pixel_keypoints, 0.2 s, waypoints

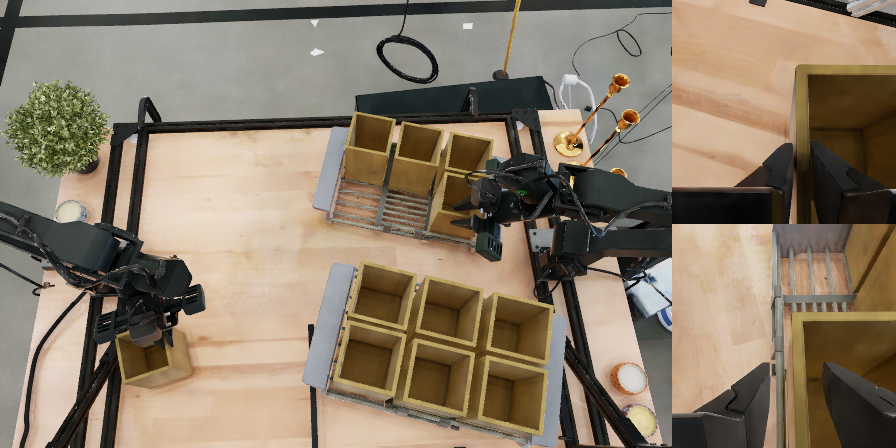R 228 -16 945, -68 13 72, 22 -91 36, 25. L -298 208 893, 18 81 56, -95 30 -12, 6. Camera 1034, 0 -36 -93

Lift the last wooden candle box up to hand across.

R693468480630503480633466483 L304600492326677493337672492
